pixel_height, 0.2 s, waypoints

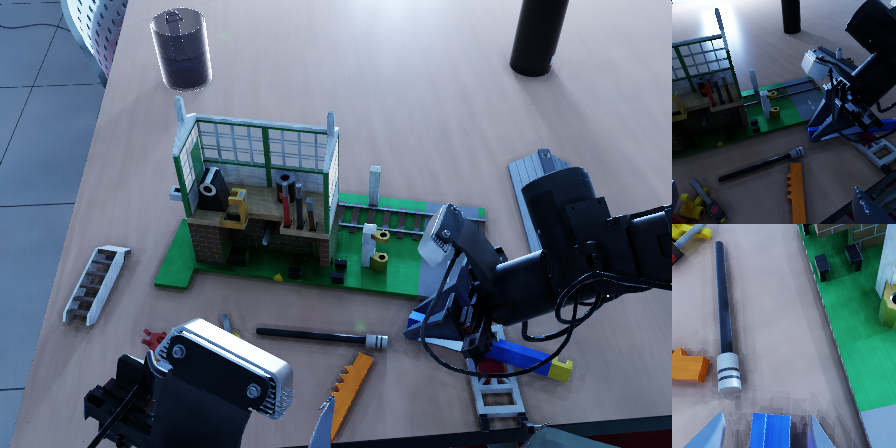R 91 579 425, -78 61 13, 35 26 90, 40. L -48 415 250, 40 25 88, 89 14 -44, 87. Camera 601, 0 72 70, 100 0 0

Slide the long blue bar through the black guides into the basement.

R423320019500501499499 L267384186
